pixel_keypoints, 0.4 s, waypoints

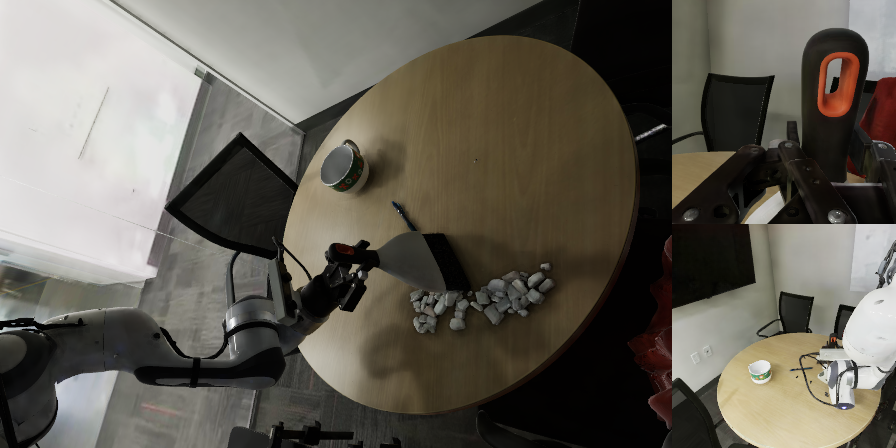R 54 56 785, 59 -63 -51, 24 74 -63, 39. Camera 757, -68 -36 -64

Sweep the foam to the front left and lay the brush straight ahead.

R456607573490558562492571595
